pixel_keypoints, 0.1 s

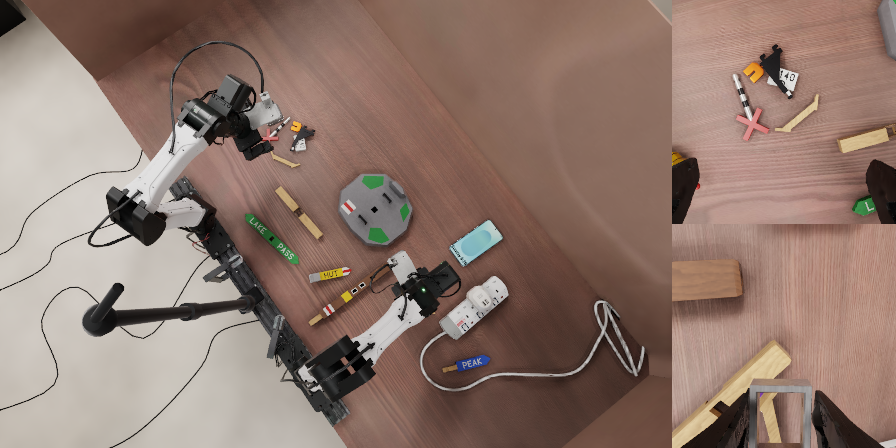R 200 156 1322, 5 -6 100, 85 -53 -8, 32. L -186 -229 1243, 38 -3 93, 42 90 -14, 97. Camera 1406, 0 -15 -99

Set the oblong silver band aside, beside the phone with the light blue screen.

R588595494575581494591574494 L399352500435394500417333500
